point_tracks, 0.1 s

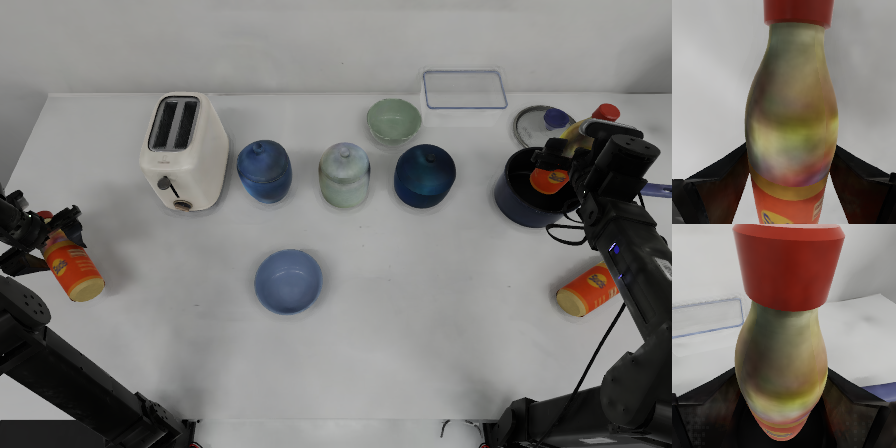R 453 -145 706, 26 -58 77, 96 26 -13, 65. L -539 63 742, 7 46 89, 74 -62 26, 64. Camera 758, -1 -44 -90
0: (590.9, 178.4, 0.613)
1: (550.9, 142.8, 0.712)
2: (597.6, 153.1, 0.700)
10: (16.8, 228.7, 0.636)
11: (86.0, 242.0, 0.753)
12: (47.0, 269.1, 0.731)

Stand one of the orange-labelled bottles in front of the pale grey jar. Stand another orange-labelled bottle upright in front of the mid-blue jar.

0: (597.1, 173.5, 0.598)
1: (560.1, 138.6, 0.695)
2: (598.1, 147.0, 0.686)
10: (14.2, 228.2, 0.629)
11: (81.0, 244.1, 0.745)
12: (49.1, 266.3, 0.727)
